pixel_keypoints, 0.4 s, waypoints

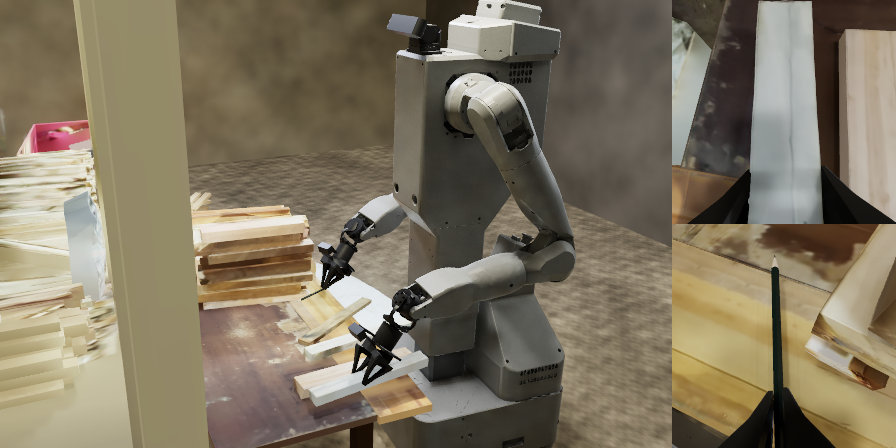R -36 194 2204, -50 82 -27, -73 -24 64, 6. L 60 370 1691, -56 83 -6, -51 -29 81, 41. Camera 979, 0 -94 -34

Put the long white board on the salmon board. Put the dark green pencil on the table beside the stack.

R511539487493588488489585485 L548646508517703499522708518
